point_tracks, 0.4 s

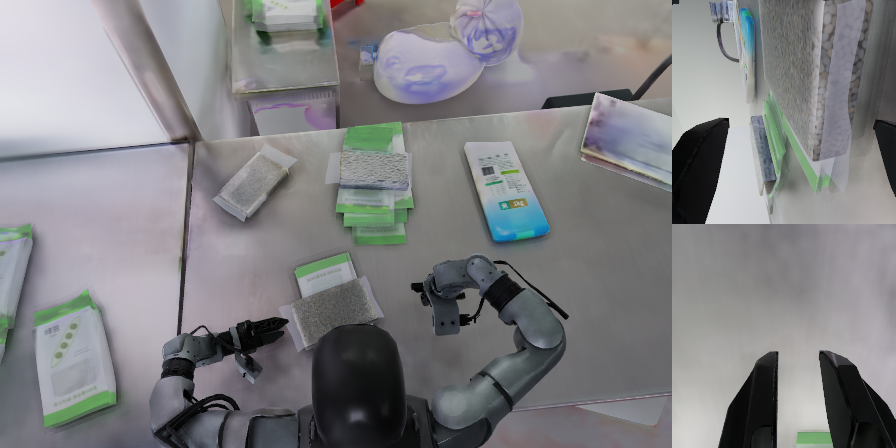R 205 166 939, -1 42 91, -100 5 -3, 19. L -119 227 939, 91 -17 39, -25 52 82, 71. Camera 1001, -2 -46 -89
0: (443.3, 284.0, 0.830)
1: (439.2, 299.6, 0.940)
2: (421.3, 300.6, 0.939)
10: (226.0, 343.6, 0.892)
11: (278.5, 334.8, 0.976)
12: (284.6, 321.1, 0.902)

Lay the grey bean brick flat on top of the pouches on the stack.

0: (443.2, 284.0, 0.830)
1: (439.3, 299.6, 0.940)
2: (421.1, 300.7, 0.939)
10: (215.6, 344.2, 0.865)
11: (269.0, 336.7, 0.953)
12: (276.8, 321.6, 0.881)
